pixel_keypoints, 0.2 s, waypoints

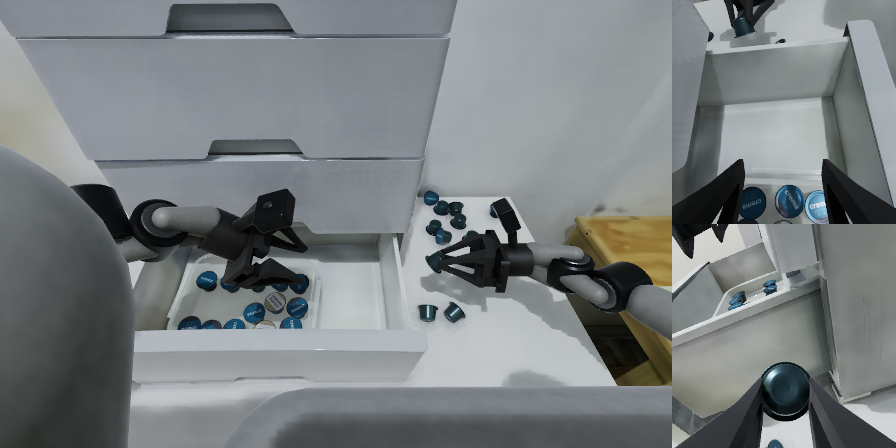R 192 63 587, -98 2 18, 14 -51 85, 27. L -56 57 483, 77 39 50, -3 81 -58, 50. Base. Camera 589, 0 -70 -72

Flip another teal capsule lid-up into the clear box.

R683561486611564479608544475 L401517502478593487482525491 B500500500
